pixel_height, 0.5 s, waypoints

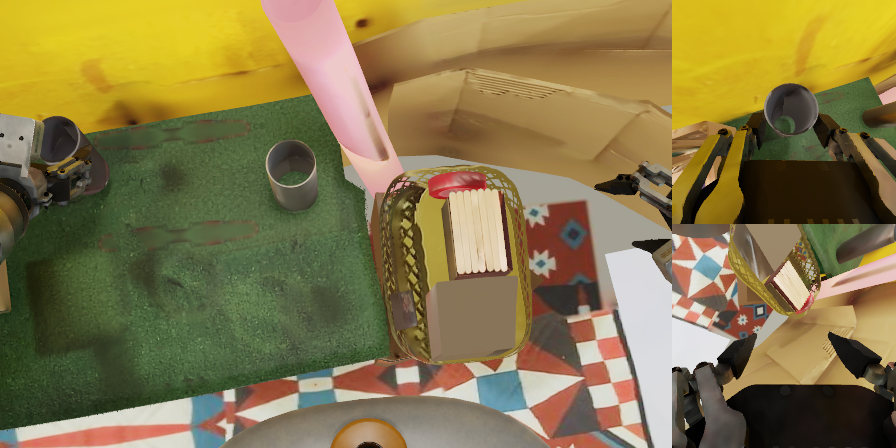R 326 979 223, -52 82 24, -59 -55 60, 91. L -316 959 302, 10 77 62, 99 1 -17, 55. Camera 1111, 0 98 21, 100 0 0

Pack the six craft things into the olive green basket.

R616216131500500500501 L199153251500517499488
